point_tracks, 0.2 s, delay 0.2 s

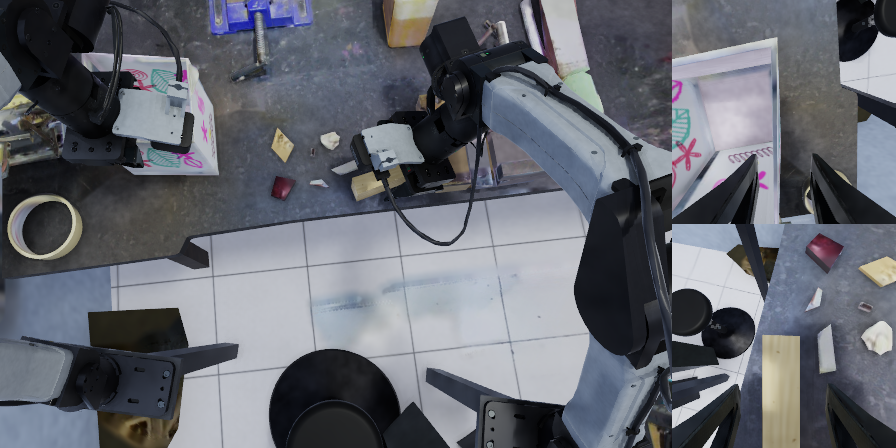R 69 -69 691, -54 37 76, -36 -91 20, 63. L -249 -98 605, 8 23 97, -4 97 -23, 40. Camera 704, 0 -21 -98
0: (443.7, 132.5, 0.600)
1: (395.4, 201.9, 0.683)
2: (373.6, 150.1, 0.699)
10: (79.1, 99.8, 0.488)
11: (133.4, 168.5, 0.598)
12: (139.6, 123.4, 0.611)

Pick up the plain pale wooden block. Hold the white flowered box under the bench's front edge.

0: (444.8, 134.8, 0.603)
1: (396.3, 203.6, 0.685)
2: (375.4, 152.3, 0.702)
10: (78.3, 99.6, 0.489)
11: (133.3, 168.2, 0.598)
12: (138.8, 123.4, 0.612)
